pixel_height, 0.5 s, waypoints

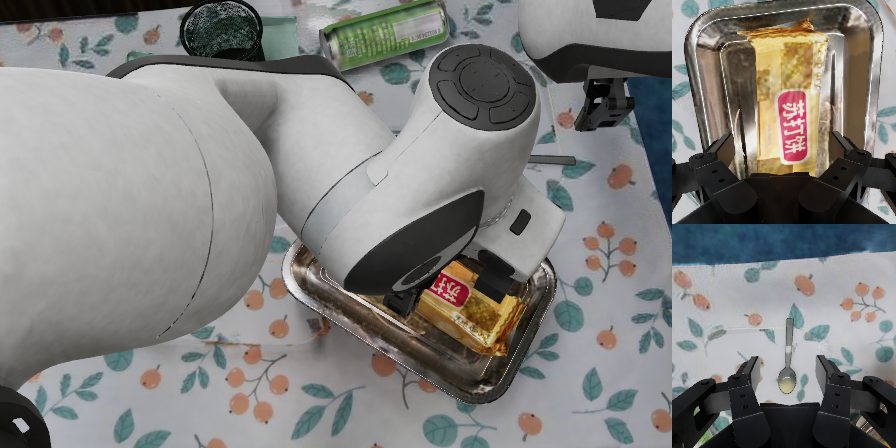R 255 737 466, 0 100 -1, 5 -1 -100, 50. L 94 770 291, 1 100 1, -57 1 -82, 84. Camera 872, 0 92 40, 100 0 0

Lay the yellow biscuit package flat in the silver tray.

R583095135500500500501 L374237190499502501501
